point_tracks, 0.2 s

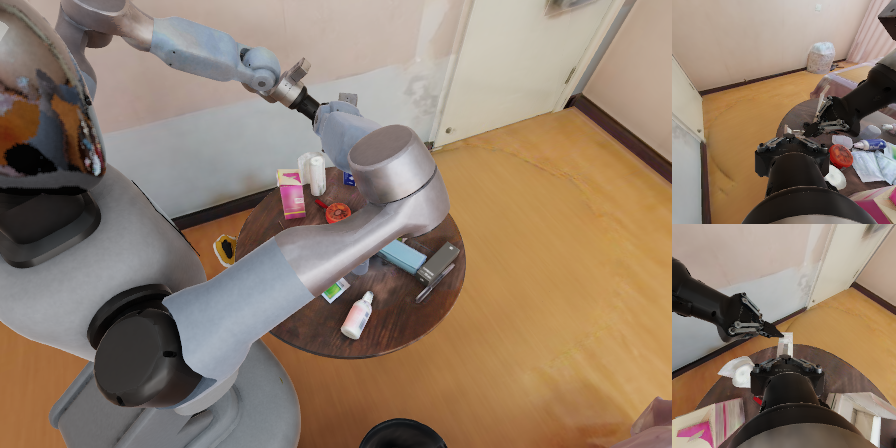R 40 -187 1081, 11 5 99, 98 15 -12, 0. L 38 -236 1089, 76 50 43, -18 78 -59, 0. Camera 870, -1 -60 -80
0: (346.9, 145.5, 0.962)
1: (347.0, 155.8, 1.082)
2: (354.2, 156.7, 1.080)
10: (316.2, 112.5, 1.037)
11: (349.2, 141.6, 1.083)
12: (350.3, 136.9, 1.095)

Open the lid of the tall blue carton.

0: (347.1, 145.4, 0.962)
1: (347.3, 155.7, 1.082)
2: (354.4, 156.6, 1.080)
10: (308.9, 108.9, 1.026)
11: (342.5, 138.3, 1.071)
12: (343.8, 133.6, 1.083)
